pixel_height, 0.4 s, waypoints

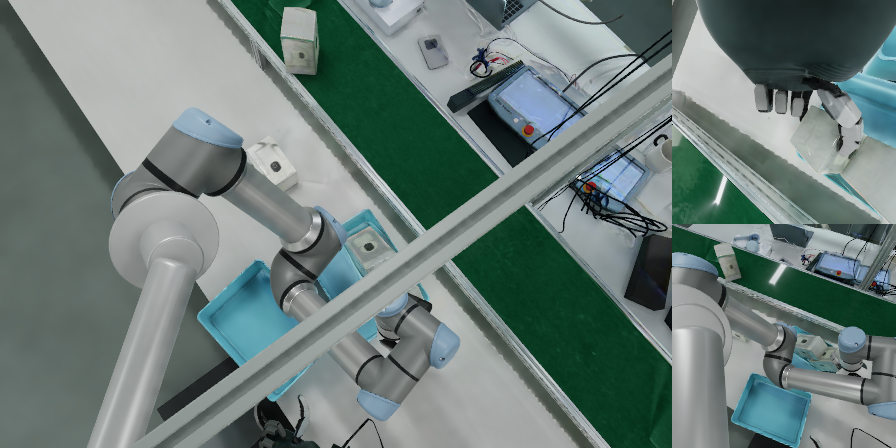R -145 1381 -103, -22 -3 97, -97 -7 -23, 96, tips 39 54 200, 47 167 207, 32 113 125, 3 132 142, -23 143 118. L 189 1356 139, 16 70 69, 43 58 -69, 89, tips -28 64 201, -35 168 209, -19 114 125, -3 124 104, 16 127 84. Camera 1516, 0 96 27, 100 0 0

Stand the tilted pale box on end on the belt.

R279409135 L408310157500500500508t500500500i500500500
